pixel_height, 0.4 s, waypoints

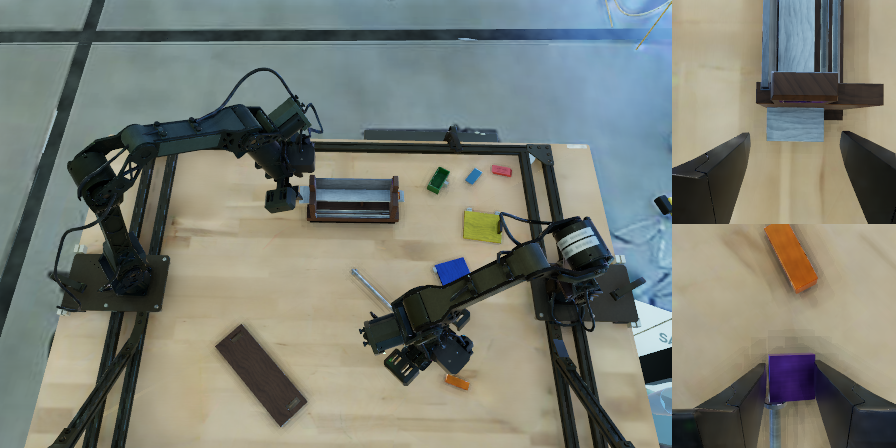R 188 996 172, 22 96 -15, -72 6 -69, 28. L -88 923 517, 37 93 -1, -2 -1 -100, 54. Camera 1023, 0 91 42, 100 0 0

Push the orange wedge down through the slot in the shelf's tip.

R428352016500501500486 L297186100500500500501
